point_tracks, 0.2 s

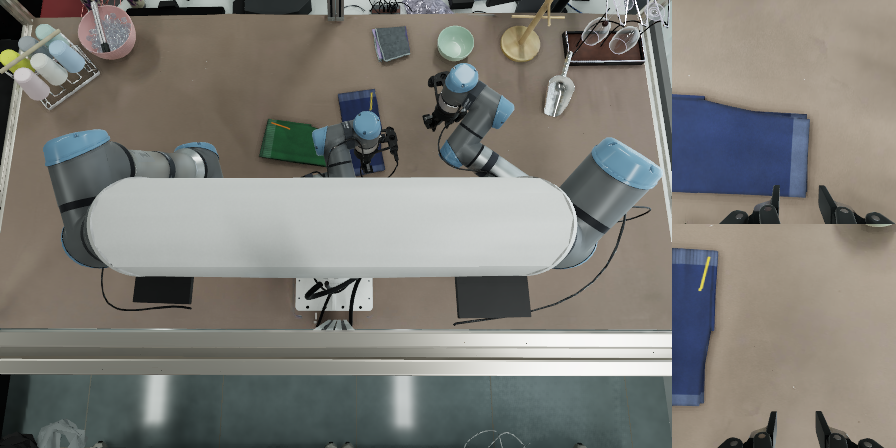R 342 -322 1442, 5 19 98, 98 -21 -1, 42. L 96 -215 1516, 3 20 98, 20 96 -20, 41. Camera 1530, -1 -20 -98
0: (447.3, 109.8, 1.324)
1: (430.8, 128.1, 1.442)
2: (449.2, 124.1, 1.441)
10: (365.1, 149.2, 1.398)
11: (365.7, 170.2, 1.510)
12: (361.8, 153.7, 1.522)

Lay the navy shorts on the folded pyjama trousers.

0: (456.2, 109.7, 1.322)
1: (437.4, 128.0, 1.439)
2: (455.7, 124.3, 1.441)
10: (374.0, 152.1, 1.407)
11: (374.0, 172.9, 1.518)
12: (370.1, 156.3, 1.530)
